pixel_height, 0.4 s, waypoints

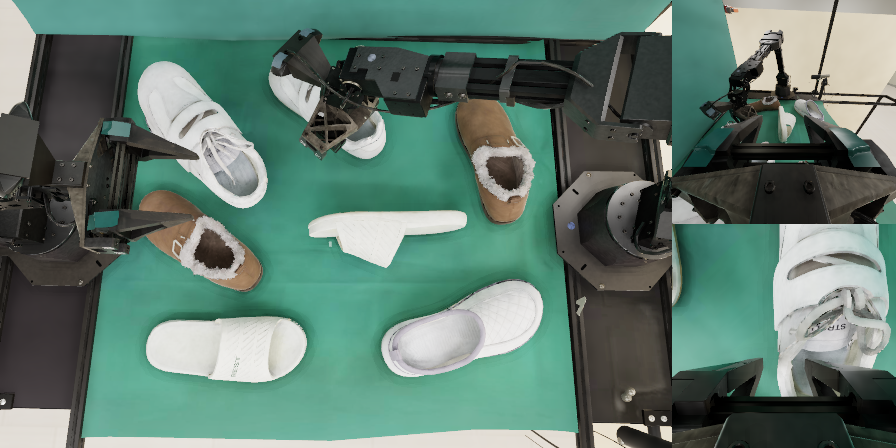R 5 699 307, -11 99 6, 65 3 76, 38. L -175 492 150, 100 6 -2, -1 -4 -100, 69. Camera 767, 0 98 21, 100 0 0

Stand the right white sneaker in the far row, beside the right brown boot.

R341137051499500496462 L185185275
